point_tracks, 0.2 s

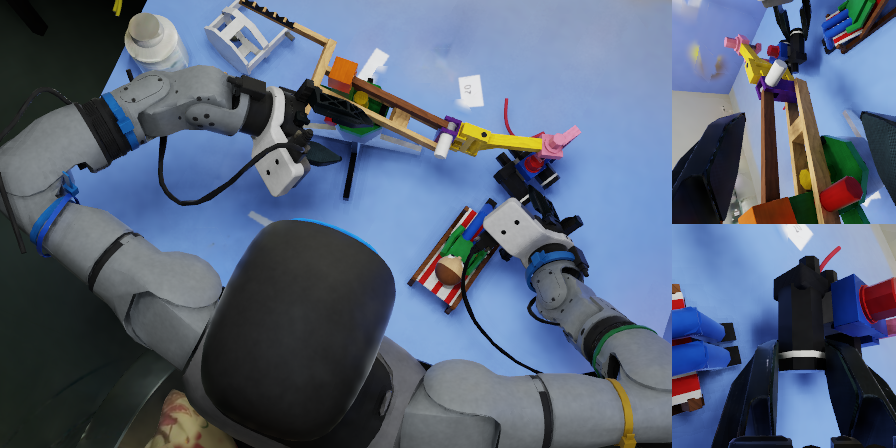R 242 -33 981, -11 -70 70, 66 -58 -48, 24. L 13 -93 842, 86 21 46, -50 49 72, 64. Camera 1008, 0 -22 -98
0: (552.8, 267.6, 0.897)
1: (510.9, 208.3, 0.991)
2: (537.3, 187.9, 0.970)
10: (248.1, 109.8, 0.787)
11: (328.7, 160.7, 0.872)
12: (367.8, 117.5, 0.812)

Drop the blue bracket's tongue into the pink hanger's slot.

0: (553.7, 266.7, 0.900)
1: (518.8, 202.2, 0.989)
2: (530.8, 193.0, 0.979)
10: (248.1, 109.7, 0.787)
11: (328.7, 160.7, 0.872)
12: (367.8, 117.5, 0.812)
